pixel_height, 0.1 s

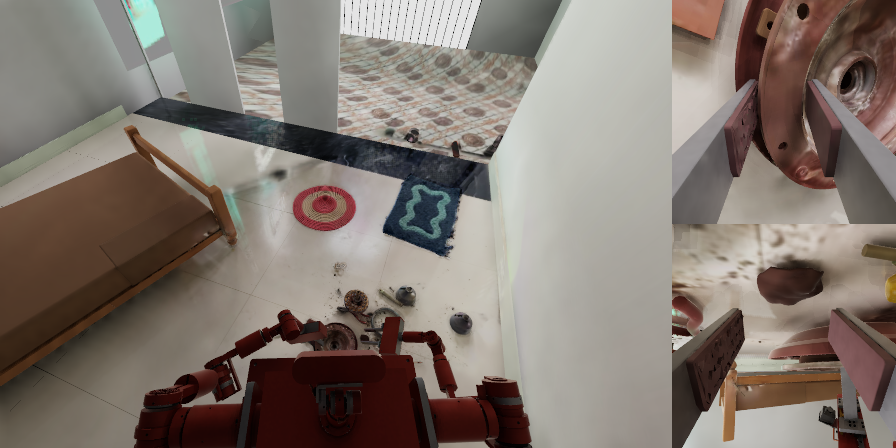R 165 1295 501, -78 58 23, -29 -1 -96, 50. L -48 1273 458, 38 92 1, 92 -38 3, 27. Camera 1324, 2 74 68, 100 -2 0

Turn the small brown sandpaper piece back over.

R366335042496499483499 L318344051500500500473
